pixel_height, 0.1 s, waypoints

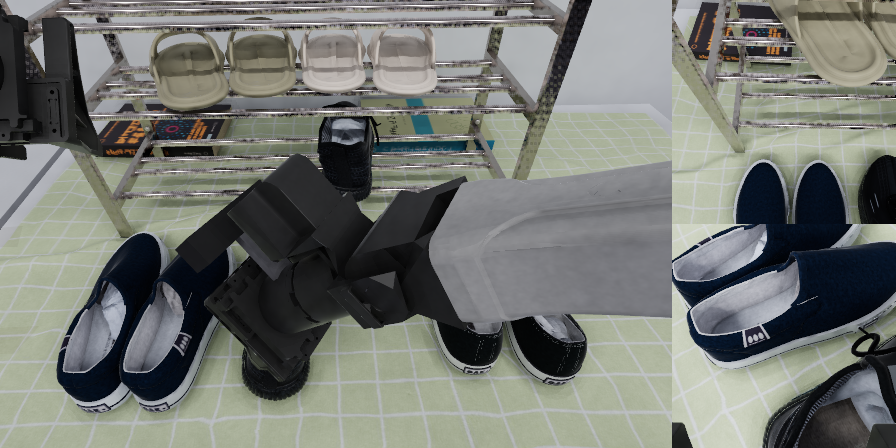R -73 398 215, -61 75 26, 47 8 88, 35. L -274 219 328, 0 68 74, 100 -3 2, 73. Camera 484, -1 70 72, 100 1 0

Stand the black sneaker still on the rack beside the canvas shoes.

R265324136500499500499 L055151265500500500500
